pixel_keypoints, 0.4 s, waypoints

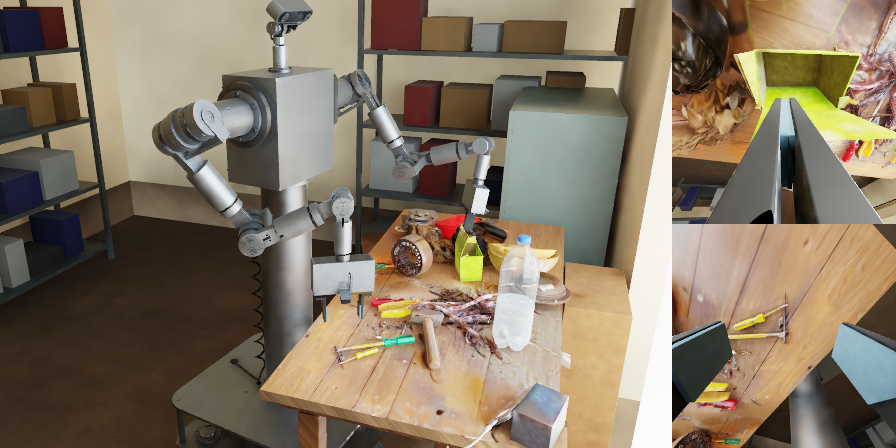R 16 226 1528, 0 94 34, -98 6 -17, 82. L 447 8 2053, -16 95 27, 0 27 -96, 0. Base. Camera 879, 0 -94 -34

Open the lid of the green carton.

R506568500 L628456501621508501619505501 B500500500
